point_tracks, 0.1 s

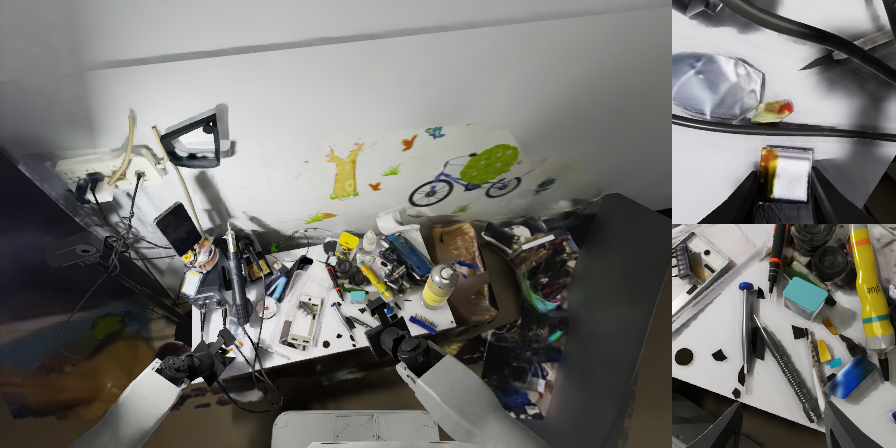R 105 273 883, -30 -3 95, 86 -43 26, 50. L -310 377 947, 33 16 93, 71 60 -36, 32. Base. Camera 1023, 0 -51 -86
0: (397.1, 343.4, 0.768)
1: (364.6, 333.4, 0.874)
2: (386.5, 320.0, 0.892)
10: (197.1, 366.0, 0.835)
11: (232.8, 363.0, 0.938)
12: (222.0, 349.3, 0.956)
base: (0.000, 0.000, 0.000)

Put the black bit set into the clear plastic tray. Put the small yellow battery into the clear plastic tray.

0: (397.2, 343.4, 0.768)
1: (364.4, 333.5, 0.874)
2: (386.6, 319.9, 0.892)
10: (195.7, 364.6, 0.819)
11: (230.8, 359.7, 0.924)
12: (222.7, 349.6, 0.937)
